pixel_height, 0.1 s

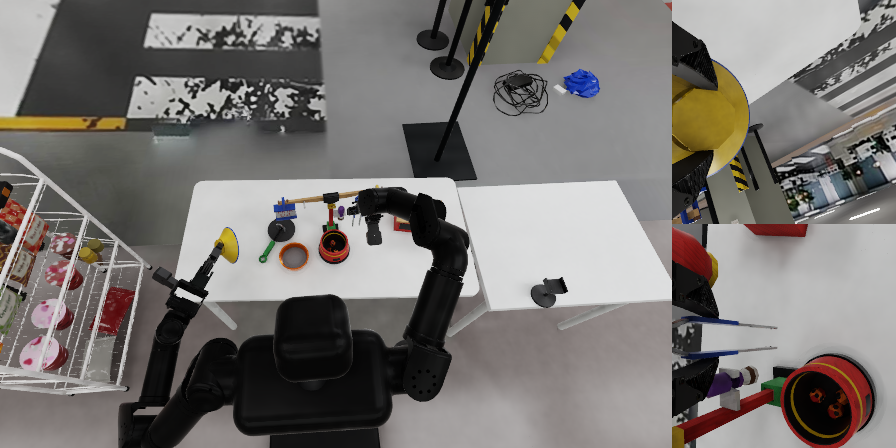R 100 1175 718, -10 90 43, -99 -4 -15, 37. L -420 1161 553, 19 25 95, 54 -84 12, 54. Camera 1395, 1 87 49, 100 -1 0

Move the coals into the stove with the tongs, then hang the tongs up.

R358211217500500500498 L218248234500500500459
